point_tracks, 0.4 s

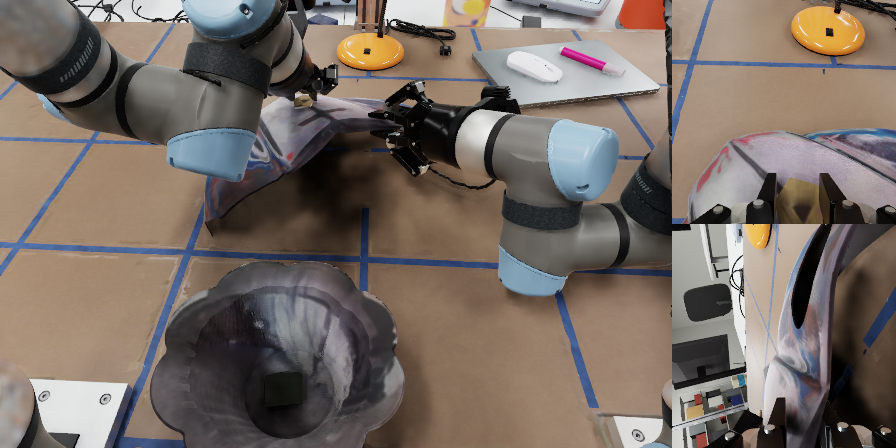R 64 -152 678, -61 -28 74, 14 88 45, 22. L -51 -202 695, 15 -2 99, 99 2 -15, 30. Camera 481, -1 -68 -73
0: (441.1, 133.6, 0.589)
1: (377.1, 108.8, 0.668)
2: (379.7, 136.2, 0.687)
10: (282.4, 67.2, 0.576)
11: (319.1, 92.3, 0.691)
12: (287.0, 93.0, 0.699)

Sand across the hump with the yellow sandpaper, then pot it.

0: (441.6, 134.7, 0.589)
1: (378.2, 117.5, 0.674)
2: (379.5, 130.8, 0.683)
10: (301.8, 57.8, 0.584)
11: (319.3, 91.4, 0.703)
12: (306.1, 90.7, 0.704)
